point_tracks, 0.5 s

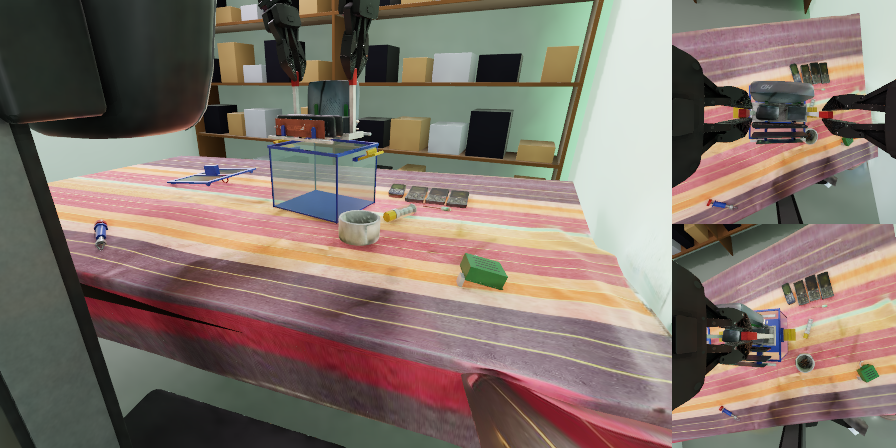R 38 -348 808, -9 90 43, -58 30 -75, 16. L -102 -383 903, 25 95 19, -59 30 -75, 16. Camera 321, 0 -93 -38
0: (358.4, 14.4, 0.757)
1: (356.7, 74.4, 0.822)
2: (348.2, 74.1, 0.795)
10: (284.0, 27.6, 0.880)
11: (292.1, 76.4, 0.889)
12: (301.4, 76.6, 0.916)

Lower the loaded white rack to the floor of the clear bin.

0: (360.3, 15.9, 0.765)
1: (357.0, 75.1, 0.824)
2: (352.4, 75.0, 0.809)
10: (286.6, 27.7, 0.886)
11: (296.7, 76.2, 0.901)
12: (301.8, 76.4, 0.916)
